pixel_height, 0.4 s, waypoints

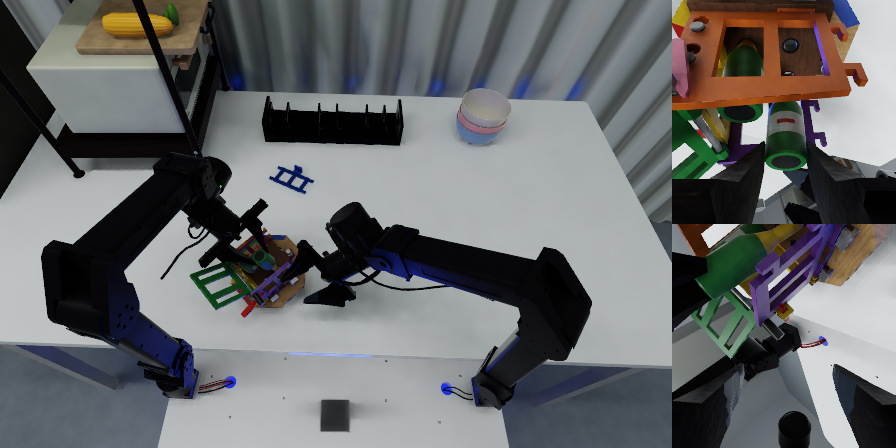R -69 709 323, -81 54 -21, 59 75 -30, 69. L -152 703 396, 54 82 -18, 69 -31 66, 32. Camera 853, 1 83 56, 100 -1 0

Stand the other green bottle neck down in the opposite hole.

R298290144500499500501 L258255147502500502468
